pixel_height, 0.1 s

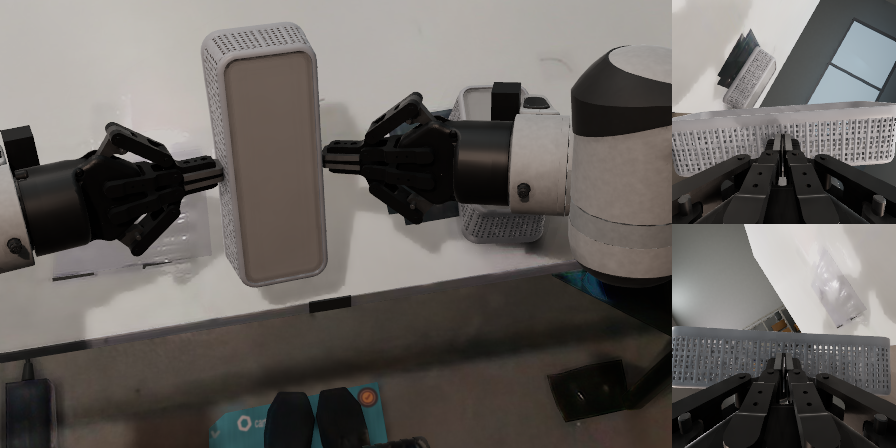R 7 688 437, -96 20 17, 9 86 -51, 1. L -123 676 411, 91 19 37, -3 -87 50, 1. Camera 863, 0 88 47, 100 0 0

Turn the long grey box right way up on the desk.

R329156191528487512499 L223164192528510495499
